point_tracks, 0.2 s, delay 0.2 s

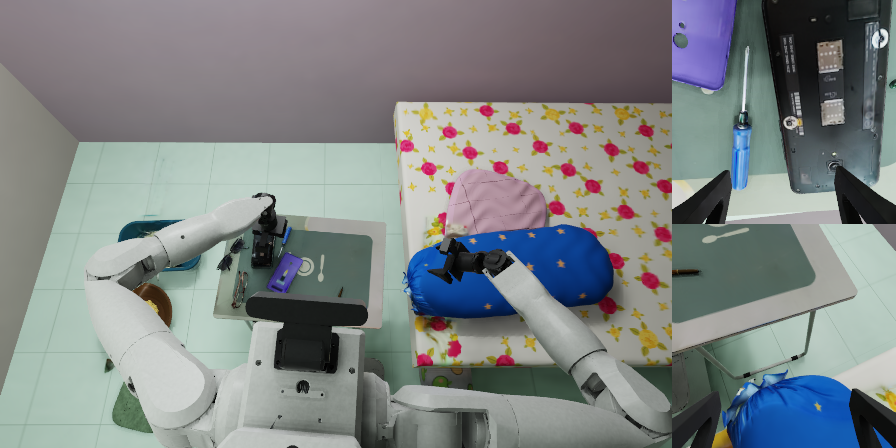R 315 114 1243, -65 1 76, 41 -83 36, 80. L -225 35 1386, -2 43 90, -99 -15 4, 63. Camera 1362, 1 -40 -92
0: (469.9, 262.5, 1.152)
1: (430.2, 273.8, 1.224)
2: (440.4, 246.4, 1.261)
10: (267.7, 219.0, 1.278)
11: (260.8, 232.3, 1.388)
12: (283.7, 235.8, 1.384)

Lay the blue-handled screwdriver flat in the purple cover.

0: (470.0, 262.4, 1.152)
1: (430.3, 273.8, 1.224)
2: (440.4, 246.3, 1.261)
10: (278.0, 218.1, 1.295)
11: (273.0, 230.4, 1.407)
12: (291.2, 234.7, 1.401)
